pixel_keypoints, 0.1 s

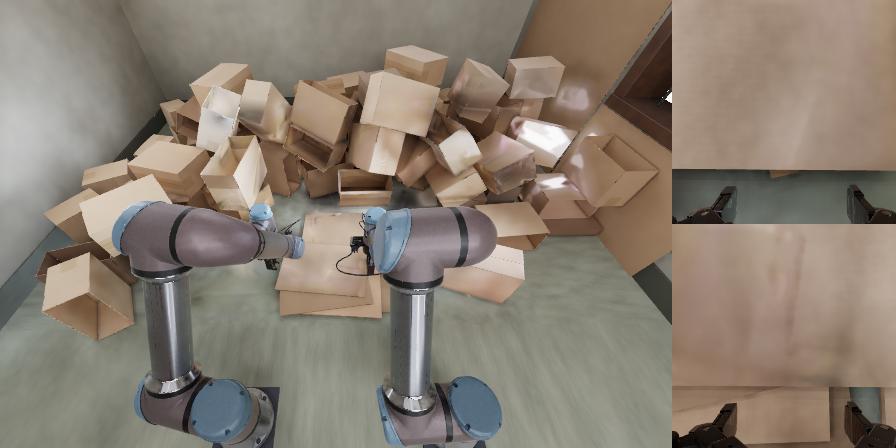R 146 177 1176, 2 67 74, 11 -74 66, 87. L -258 161 1203, 3 66 75, -10 74 -66, 88. Camera 1046, -3 -66 -75

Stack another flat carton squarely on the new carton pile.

R536538504 L436531505438572505444541505
